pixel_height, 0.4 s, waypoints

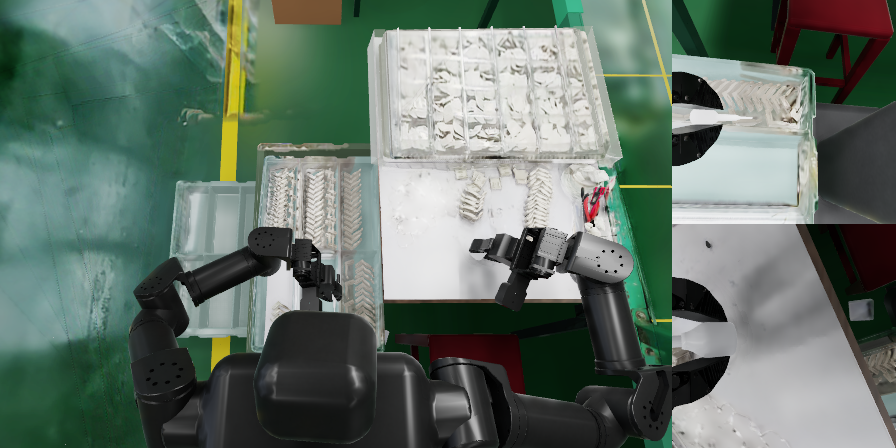R 375 1067 289, -22 94 27, -90 -31 32, 34. L 12 1265 209, 33 92 -22, -94 32 -6, 14. Camera 1526, 1 95 32, 100 -1 0

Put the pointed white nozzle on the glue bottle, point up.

R461251463540446502466 L352281369475484467486
